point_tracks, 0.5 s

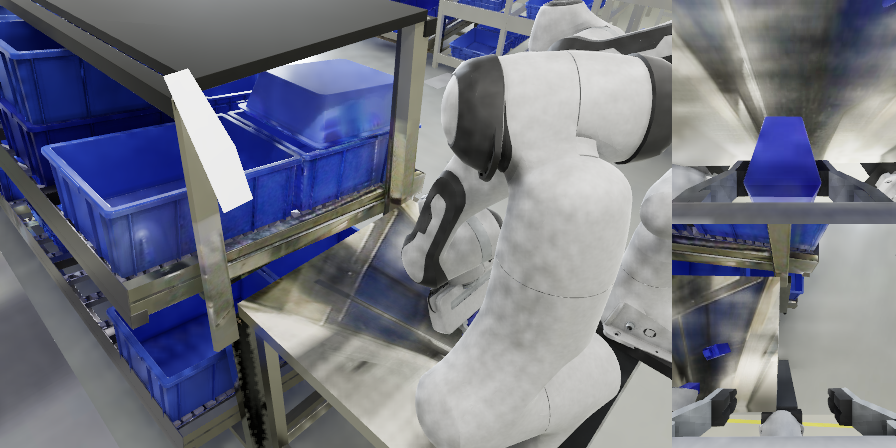R 434 -198 1111, 1 79 61, 72 -43 54, 78. L 283 199 985, 34 91 24, 73 -42 53, 46. Camera 843, 0 -79 -61
0: (541.5, 84.8, 1.037)
1: (516.9, 143.4, 1.084)
2: (539.1, 129.0, 1.137)
10: (460.6, 270.3, 0.956)
11: (487.0, 314.8, 1.003)
12: (467.8, 332.3, 0.968)

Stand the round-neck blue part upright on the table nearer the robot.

0: (541.5, 84.9, 1.037)
1: (516.9, 143.5, 1.084)
2: (539.1, 129.0, 1.137)
10: (459.0, 277.0, 0.970)
11: (478.4, 326.6, 1.004)
12: (472.6, 331.9, 0.993)
